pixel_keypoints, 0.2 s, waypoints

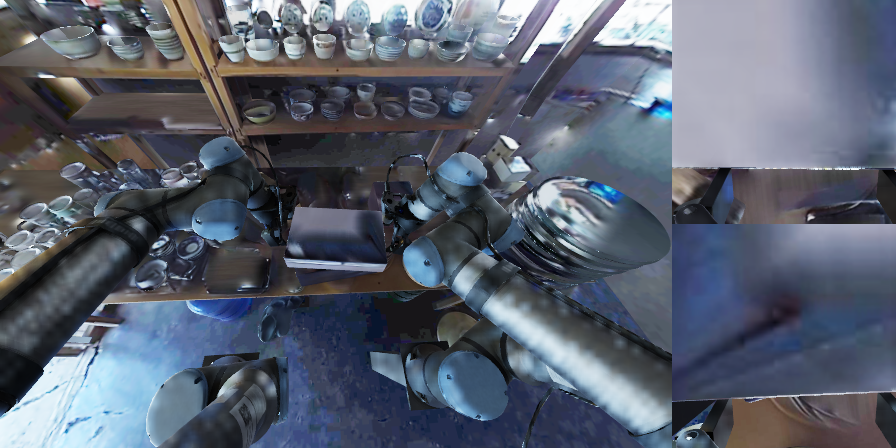R 160 44 637, -29 49 82, 6 -85 52, 88. L -155 25 638, 23 53 82, -5 85 -53, 88. Camera 760, 3 -52 -85

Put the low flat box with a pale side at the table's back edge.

R572493504551544503549499503 L433479504449534503454491503
